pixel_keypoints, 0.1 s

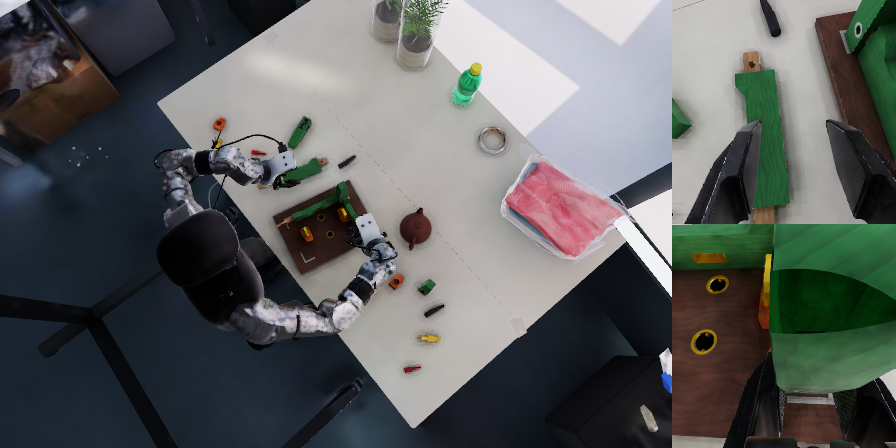R 61 4 1269, -36 -53 77, 89 -44 12, 26. L -110 -135 1257, 68 -4 73, 29 93 -22, 43. Camera 1257, -1 -26 -97

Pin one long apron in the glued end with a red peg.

R540539500519505501525500499 L406400497444428497440392499
